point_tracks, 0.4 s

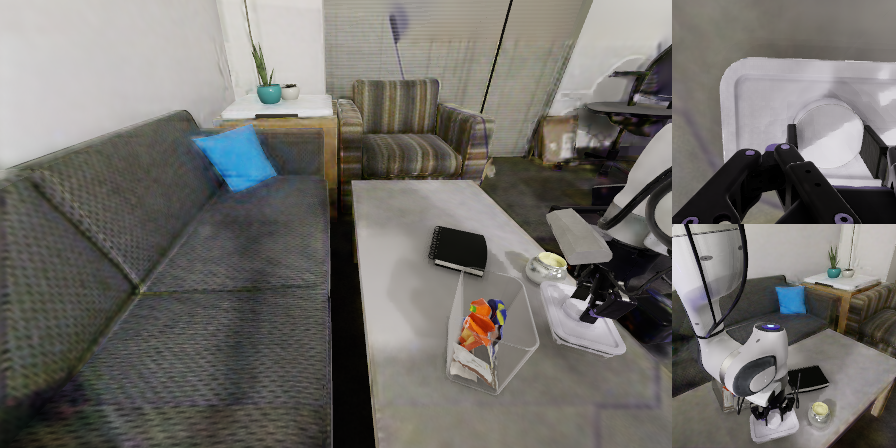R 478 162 517, 1 85 53, 37 -50 78, 50. Camera 508, -1 -84 -55
0: (617.0, 259.7, 0.453)
1: (589.7, 321.8, 0.490)
2: (577.0, 295.0, 0.544)

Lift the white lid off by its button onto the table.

0: (608.1, 268.6, 0.469)
1: (578.4, 319.4, 0.523)
2: (573.0, 307.7, 0.547)
